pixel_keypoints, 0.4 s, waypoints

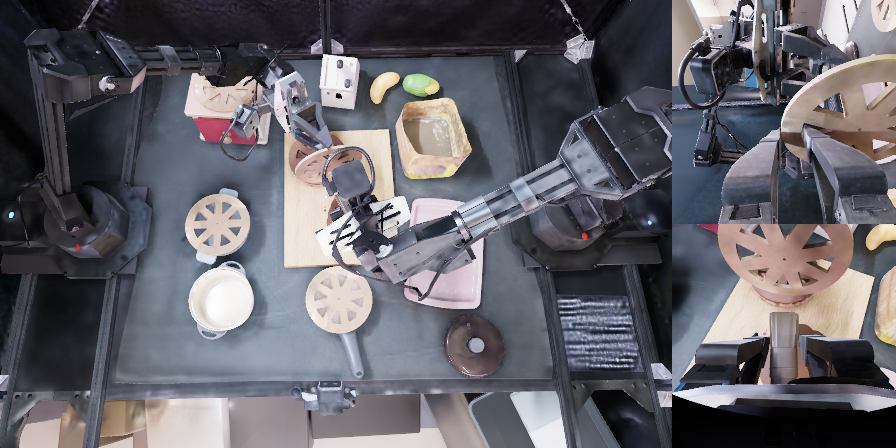R 22 -29 782, -24 -39 89, 92 -40 7, 24. L -16 -133 754, 53 80 -28, 0 32 95, 16. Camera 874, -1 -32 -95

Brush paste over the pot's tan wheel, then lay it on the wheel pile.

R528497455499453456510447454 L455309499491388490490379509
